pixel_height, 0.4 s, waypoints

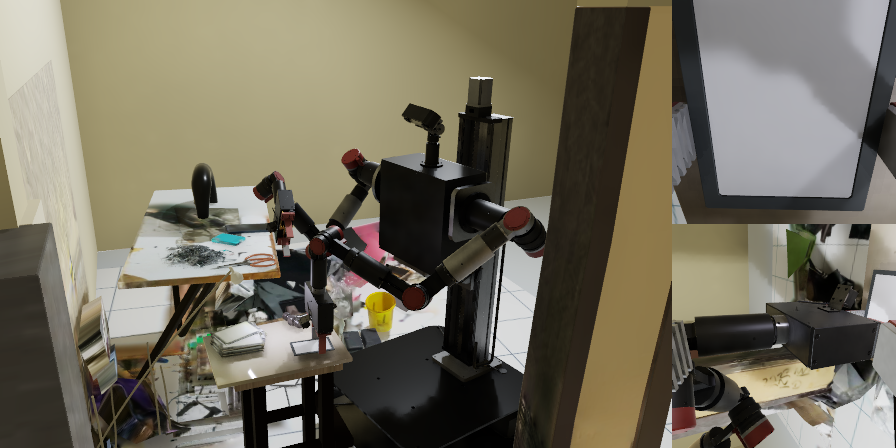R -138 636 1578, 17 41 -89, -17 91 39, 70. L -48 874 1435, -1 100 2, -29 -2 96, 66. Base. Head -11 53. Camera 904, 0 34 94, 100 0 0

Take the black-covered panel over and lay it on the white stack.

R291249260500500501500 L319324085545494521489 B500500500 E500500
